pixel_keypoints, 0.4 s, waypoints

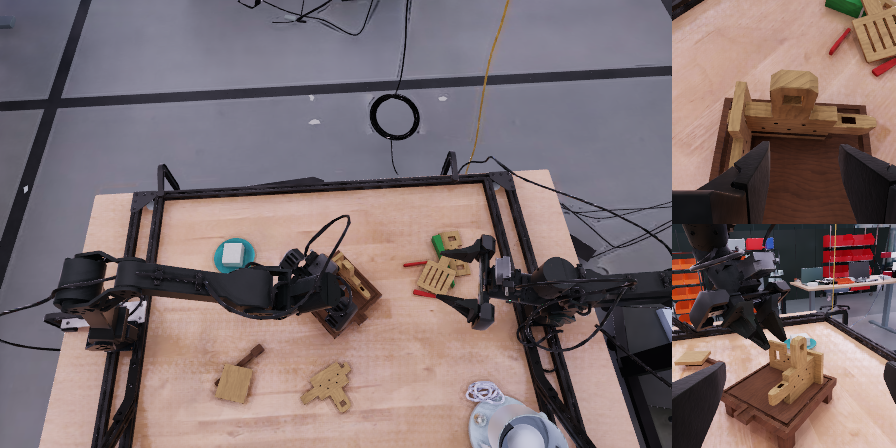R 211 99 847, -98 -16 10, 19 -86 48, 84. L -4 120 905, 51 -8 86, 70 62 -35, 37. Camera 996, -1 -44 -90

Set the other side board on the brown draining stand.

R671592500 L470692461498674487478664476
